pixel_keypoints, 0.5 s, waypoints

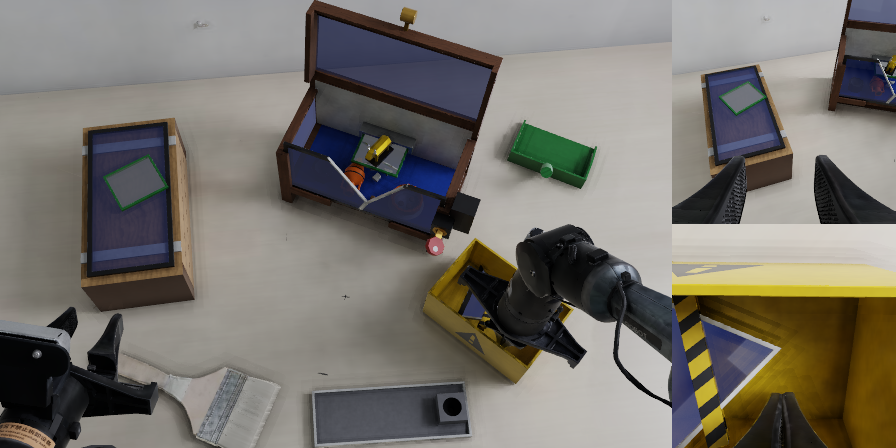R 214 140 947, -2 48 88, 76 58 -30, 0. L -225 94 699, 13 -58 80, 99 15 -5, 38. Camera 950, 0 -45 -89

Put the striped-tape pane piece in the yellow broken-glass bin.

R690619521661665519673680519 L200806500290659500225644500
